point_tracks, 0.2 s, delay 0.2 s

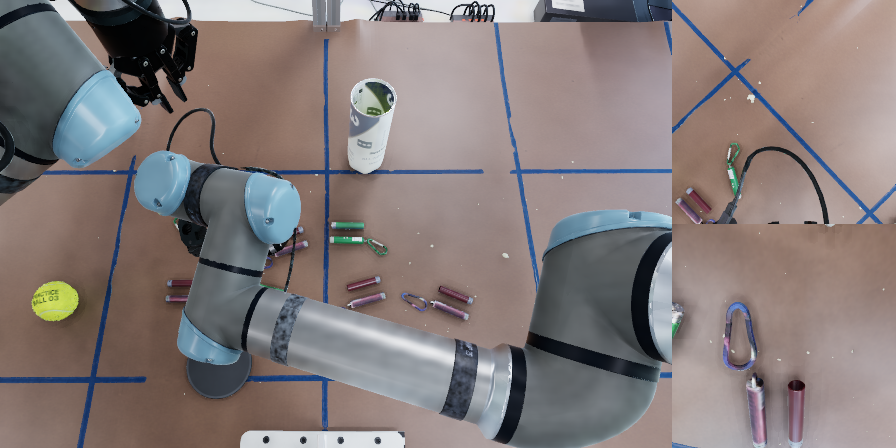R -90 4 796, 39 18 90, -33 -88 33, 14. L -224 -172 592, 0 36 93, 68 -68 26, 22. Camera 795, 1 -35 -94
0: (249.4, 212.4, 0.688)
1: (289.7, 234.3, 0.790)
2: (284.2, 217.8, 0.802)
10: (133.5, 29.0, 0.480)
11: (183.5, 88.3, 0.598)
12: (159.3, 107.0, 0.587)

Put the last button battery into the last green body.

0: (249.1, 210.9, 0.685)
1: (289.6, 233.3, 0.787)
2: (284.0, 216.4, 0.798)
10: (133.7, 29.1, 0.480)
11: (183.8, 88.2, 0.598)
12: (159.3, 107.2, 0.587)
